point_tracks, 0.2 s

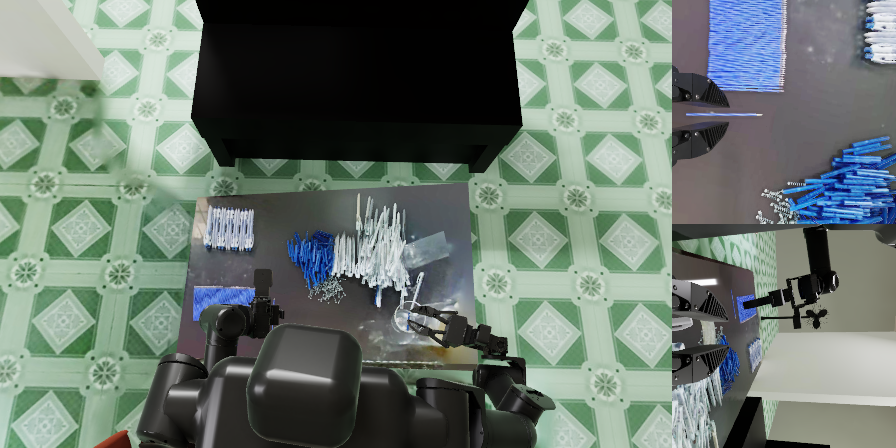R 213 256 1283, -95 -31 11, 33 -90 29, 25. L -196 265 1396, 0 13 99, 100 3 0, 16. Camera 1467, 1 -30 -95
0: (455.2, 330.9, 1.270)
1: (410.8, 324.4, 1.276)
2: (415.3, 308.8, 1.289)
10: (264.8, 314.5, 1.277)
11: (276.8, 312.0, 1.396)
12: (265.0, 311.6, 1.396)

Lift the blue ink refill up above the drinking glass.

0: (455.3, 330.8, 1.270)
1: (410.7, 324.8, 1.276)
2: (415.5, 308.2, 1.290)
10: (265.1, 313.5, 1.280)
11: (276.7, 311.5, 1.399)
12: (264.8, 311.3, 1.399)
